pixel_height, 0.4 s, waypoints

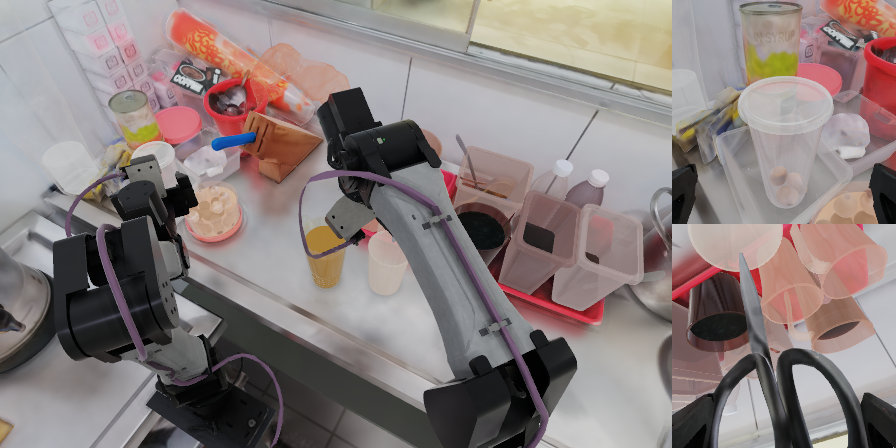R 91 474 421, 32 77 54, -60 -27 75, 73. L -364 590 557, -36 18 91, 93 0 37, 89. Camera 767, 0 79 61, 100 0 0

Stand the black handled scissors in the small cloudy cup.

R388227207499500501482 L155183178500500500501
